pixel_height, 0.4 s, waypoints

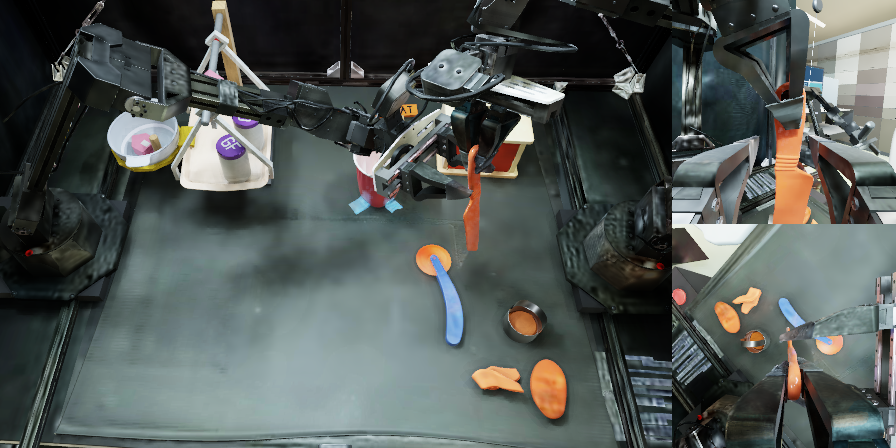R 169 507 397, -10 88 -46, -71 26 65, 4. L 176 537 396, 72 -28 -63, -67 -5 -74, 45. Camera 812, 0 85 52, 100 0 0

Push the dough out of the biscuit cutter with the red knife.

R475163305501501500496 L476183270500501500499
